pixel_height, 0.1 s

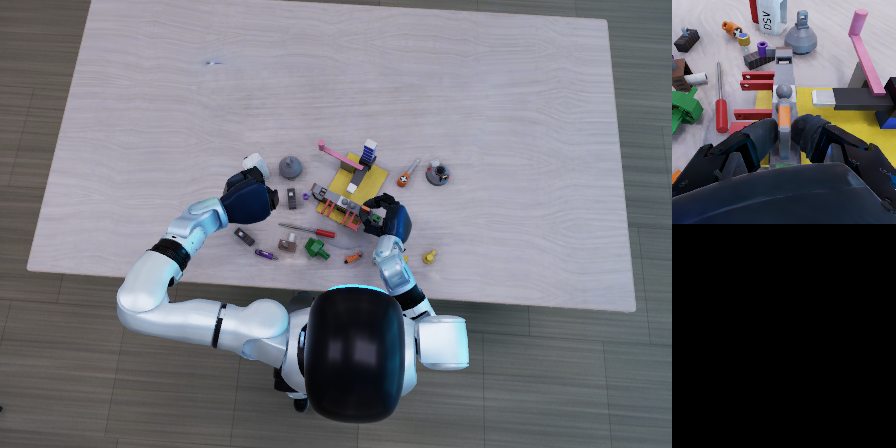R 68 927 249, -76 51 40, 47 1 88, 8, tips -15 84 124, -14 98 123, -51 51 53. L -177 809 270, -15 68 72, 98 20 1, 25, tips 2 66 126, 3 98 131, 43 43 56. Camera 996, 0 97 23, 100 0 0

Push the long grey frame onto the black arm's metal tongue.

R366210068500501499492t500500500 L252187187500500500507t500501500i500499500
